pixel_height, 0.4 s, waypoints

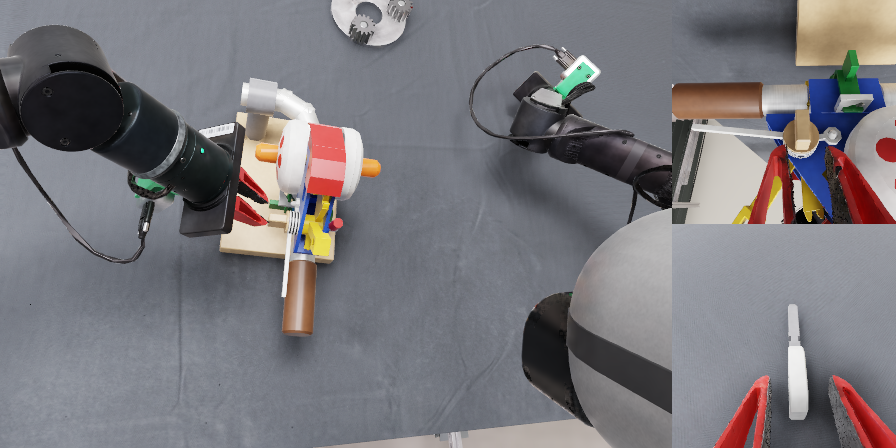R 556 671 515, 59 51 63, 72 1 -69, 29. L 38 507 195, 63 77 -3, 6 -1 100, 18. Camera 700, 22 92 33, 97 -24 0

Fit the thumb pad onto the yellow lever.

R548097017500498500502 L259208193500500500501
